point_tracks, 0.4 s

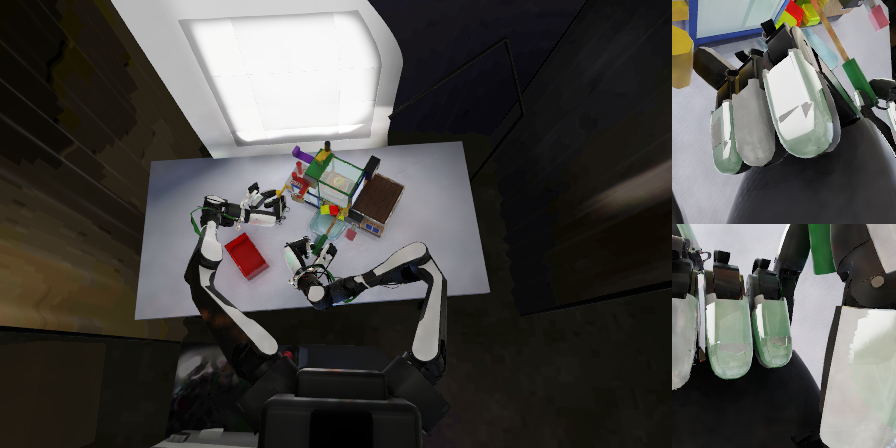R -64 85 1178, 33 7 94, 85 41 -33, 19, tips 45 99 72, 49 54 77, 24 79 11, 36 79 -5, 51 78 -21. L -202 -103 1226, 36 -57 74, 83 56 3, 17, tips 21 -97 66, 22 -51 69, 16 -78 7, 32 -76 -5, 50 -74 -17. Camera 1191, 1 -35 -94
0: (302.0, 249.0, 1.065)
1: (312.3, 246.5, 1.184)
2: (321.8, 251.4, 1.172)
3: (0.045, 0.099, 0.072)
4: (0.049, 0.054, 0.077)
5: (0.024, 0.079, 0.011)
6: (0.036, 0.079, -0.005)
7: (0.051, 0.078, -0.021)
10: (261.4, 213.7, 1.138)
11: (283.2, 197.8, 1.227)
12: (274.6, 192.0, 1.225)
13: (0.021, -0.097, 0.066)
14: (0.022, -0.051, 0.069)
15: (0.016, -0.078, 0.007)
16: (0.032, -0.076, -0.005)
17: (0.050, -0.074, -0.017)

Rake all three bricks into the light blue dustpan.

0: (292.5, 260.3, 1.046)
1: (304.9, 257.7, 1.163)
2: (310.0, 260.0, 1.157)
10: (259.8, 212.7, 1.140)
11: (278.4, 195.1, 1.230)
12: (273.6, 192.0, 1.228)
